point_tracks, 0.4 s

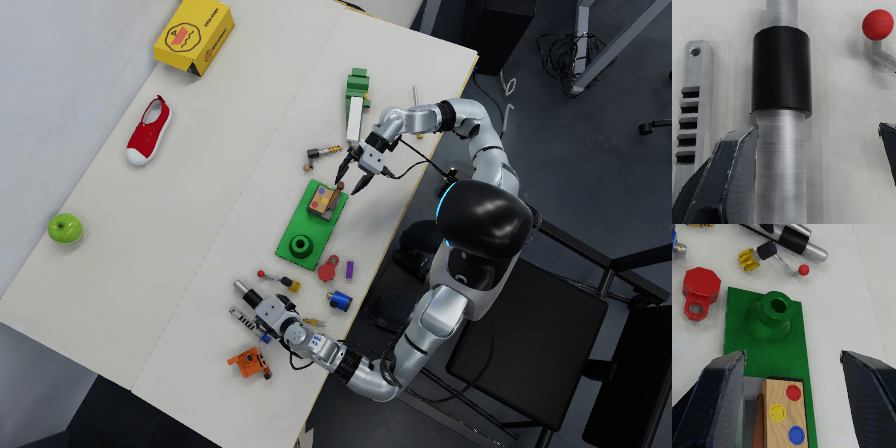R 23 -86 1016, -56 77 29, -82 -51 -25, 41. L -160 198 1093, -54 -31 78, 67 -72 17, 53. Camera 1159, 0 -24 -97
0: (377.9, 141.5, 0.982)
1: (357.3, 192.8, 1.023)
2: (335.1, 178.5, 1.009)
10: (293.0, 330.5, 0.999)
11: (280.3, 294.6, 1.099)
12: (259.3, 317.4, 1.087)

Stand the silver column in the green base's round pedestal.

0: (377.9, 141.4, 0.982)
1: (357.5, 192.9, 1.024)
2: (334.9, 178.3, 1.008)
10: (286.8, 327.1, 0.999)
11: (272.6, 293.8, 1.100)
12: (251.4, 316.2, 1.082)
